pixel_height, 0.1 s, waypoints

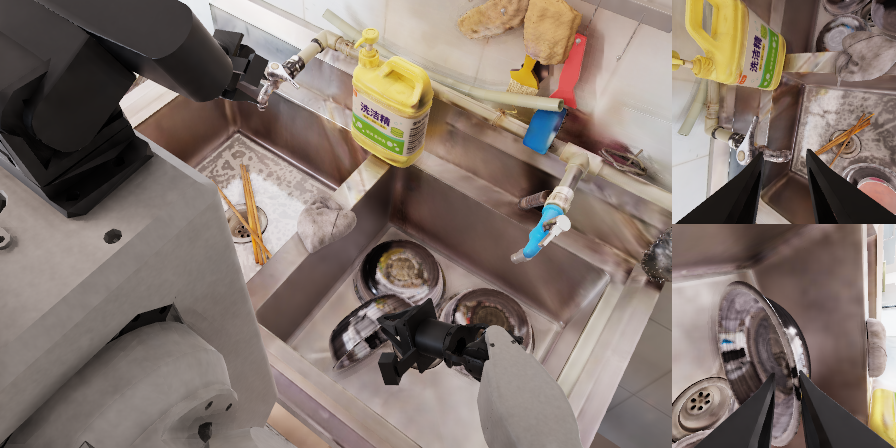R 89 852 373, -66 59 47, -29 -78 56, 21. L -129 593 675, 57 78 26, -38 53 -76, 39. Camera 1041, 0 83 56, 100 0 0

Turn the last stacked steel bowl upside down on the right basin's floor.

R393333186496500497499 L256089448500501500502
